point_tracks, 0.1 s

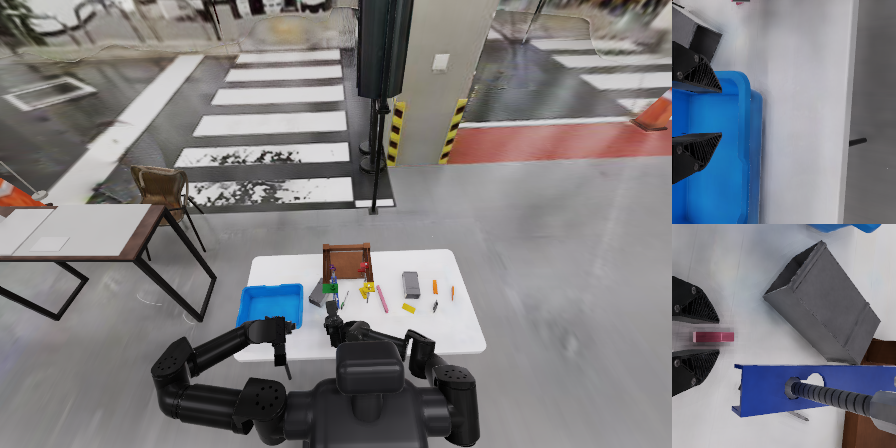R -20 473 1369, -9 7 99, 98 -15 10, 24. L -218 460 1219, -1 31 95, -100 9 -4, 36. Camera 1376, -3 -65 -76
0: (334.0, 325.4, 1.250)
1: (327.8, 319.0, 1.367)
2: (336.4, 317.3, 1.371)
10: (282.5, 328.2, 1.105)
11: (280.9, 327.5, 1.218)
12: (293.5, 326.2, 1.220)

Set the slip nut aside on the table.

0: (334.0, 325.3, 1.256)
1: (327.8, 318.8, 1.373)
2: (336.5, 317.2, 1.378)
10: (282.4, 328.2, 1.105)
11: (280.8, 327.5, 1.218)
12: (293.6, 326.2, 1.220)
